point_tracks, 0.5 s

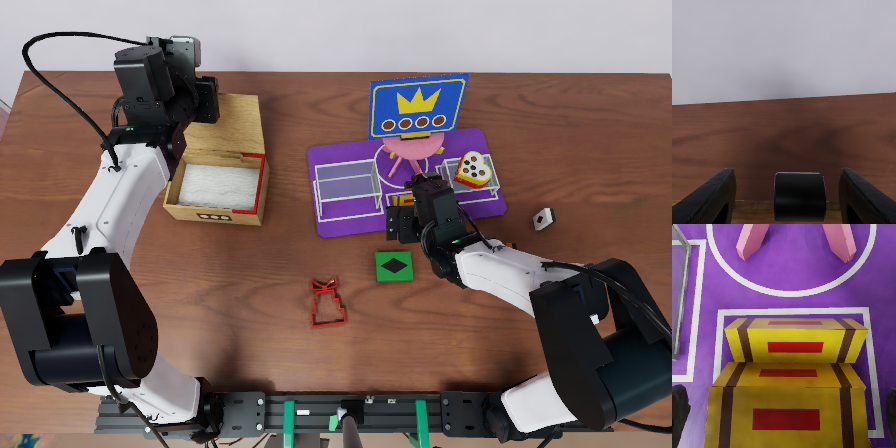R 159 -25 816, -9 -33 94, 99 -9 6, 93. L -238 -246 698, 6 -62 78, 100 8 -1, 49. Camera 793, 1 -35 -94
0: (432.2, 231.7, 0.703)
1: (386.3, 214.1, 0.813)
2: (440.7, 209.1, 0.820)
10: (174.4, 110.8, 0.604)
11: (219.7, 85.0, 0.698)
12: (180.6, 81.9, 0.699)

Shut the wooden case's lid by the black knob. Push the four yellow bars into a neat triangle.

0: (432.2, 231.6, 0.703)
1: (401.7, 212.7, 0.815)
2: (425.5, 210.5, 0.818)
10: (175.4, 111.3, 0.603)
11: (206.8, 84.8, 0.697)
12: (195.5, 84.0, 0.697)
